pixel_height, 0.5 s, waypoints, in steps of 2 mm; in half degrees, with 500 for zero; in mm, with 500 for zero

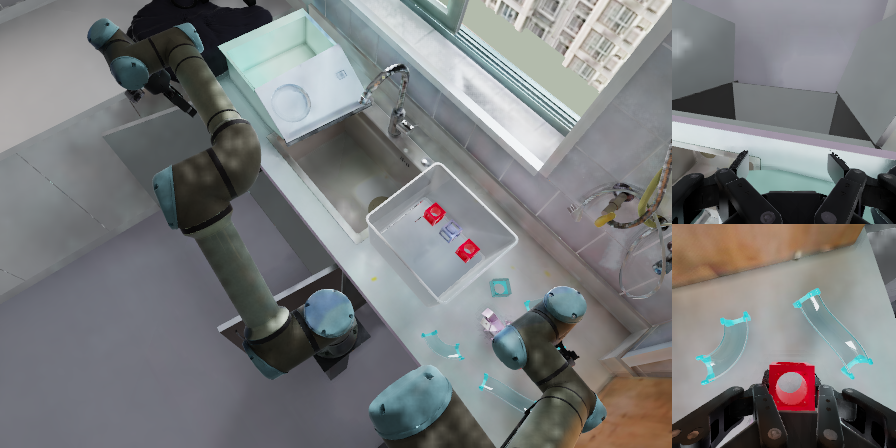R 483 1145 160, 8 98 -19, -92 0 -39, 45. L -450 1030 874, 37 93 6, -63 20 75, 88. Camera 1928, 0 91 42, 100 0 0

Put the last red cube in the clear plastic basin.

R514309464502512497459 L188107449500500500500
